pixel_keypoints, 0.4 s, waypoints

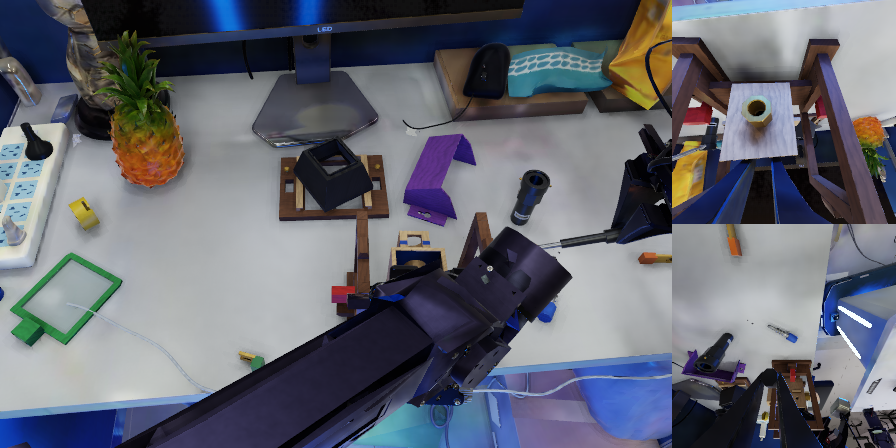R 315 7 579, -24 57 78, -4 80 -60, 14. L 94 65 576, -2 -11 99, -100 -3 -2, 18. Camera 607, 0 -61 -80

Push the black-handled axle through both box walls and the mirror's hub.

R852496537747567505752590520 L610634500576588500594588500
